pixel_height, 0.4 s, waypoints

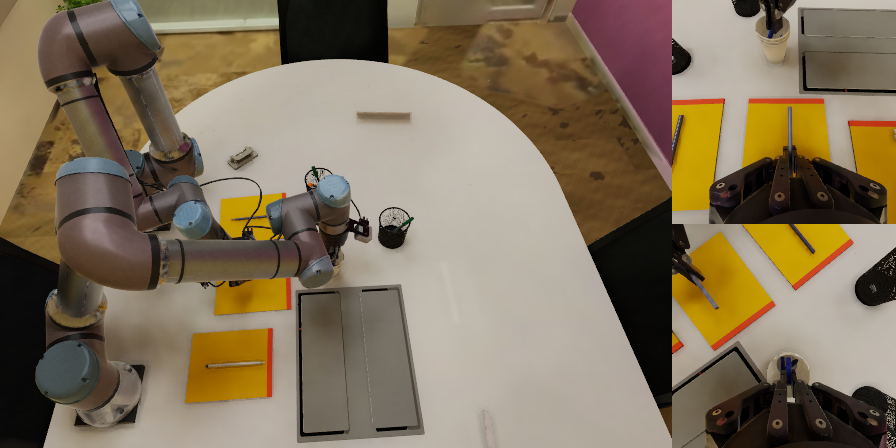R -7 1063 602, 0 100 0, 54 0 84, 9. L -250 1086 552, 24 97 2, 8 0 -100, 7. Camera 1142, 0 83 56, 100 0 0

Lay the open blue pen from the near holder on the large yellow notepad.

R334257080500500500491 L247277054500500500493
